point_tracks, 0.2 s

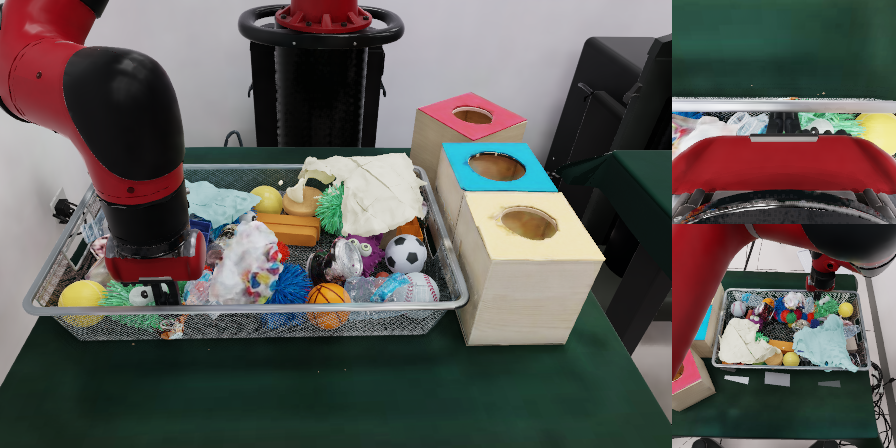R -198 101 621, -3 79 61, -100 1 -7, 0. Camera 521, 4 -79 -61
0: (151.5, 229.2, 0.549)
1: (178.4, 308.3, 0.622)
2: (161.3, 308.6, 0.621)

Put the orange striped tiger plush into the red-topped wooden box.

0: (147.0, 229.0, 0.549)
1: (174.2, 308.3, 0.622)
2: (157.1, 308.7, 0.621)
